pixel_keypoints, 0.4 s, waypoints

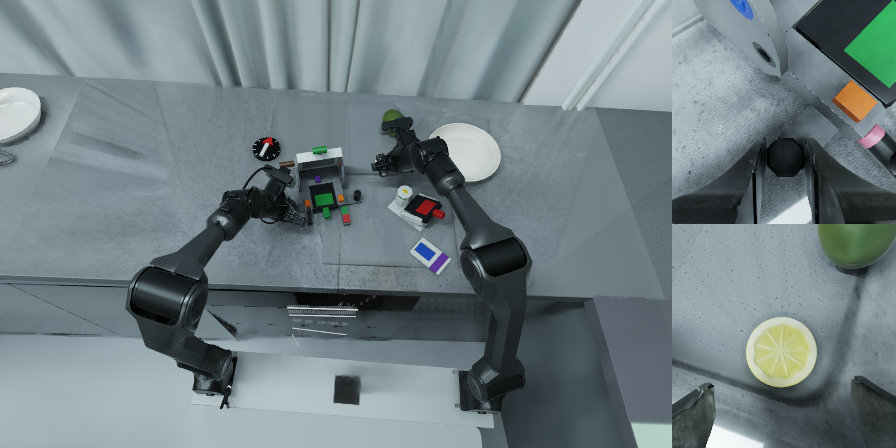R 147 -160 1006, -18 -8 98, 95 -28 15, 74. L -117 -44 980, 30 -1 95, 83 50 -25, 18. Camera 873, 1 -47 -88

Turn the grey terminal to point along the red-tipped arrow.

R574401500539415499575399501 L423450514453465507449457505
